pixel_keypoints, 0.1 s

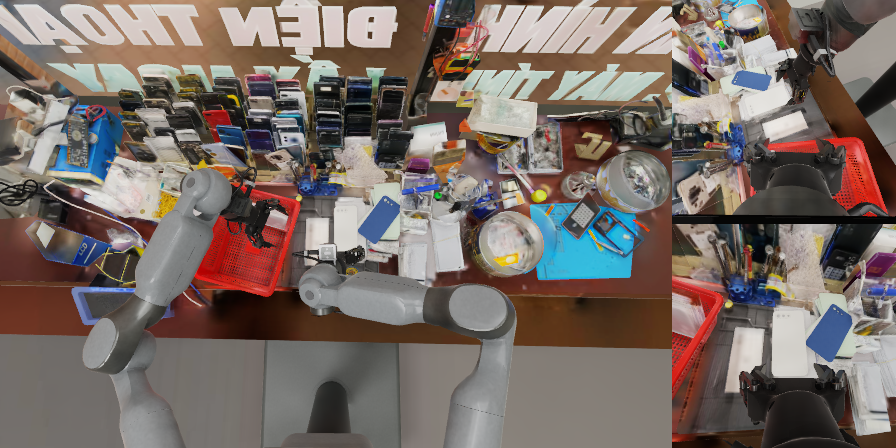R 26 68 1201, 18 -24 95, 98 -4 -20, 89. L -150 17 1098, 46 30 84, -35 93 -14, 89. Camera 1275, 0 -20 -98

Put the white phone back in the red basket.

R501552503491534503527532503 L417489500
